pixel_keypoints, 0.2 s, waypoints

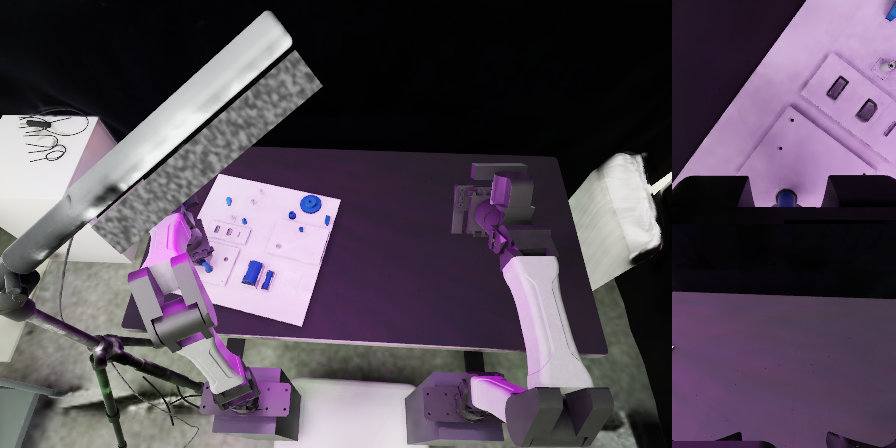R 295 -8 874, 2 -33 94, 100 0 -2, 73. L -338 99 1041, -9 26 96, 92 -34 17, 13. Camera 998, -2 -50 -87

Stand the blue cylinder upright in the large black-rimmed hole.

R655525500614494500657494500 L360551499374556500366560502
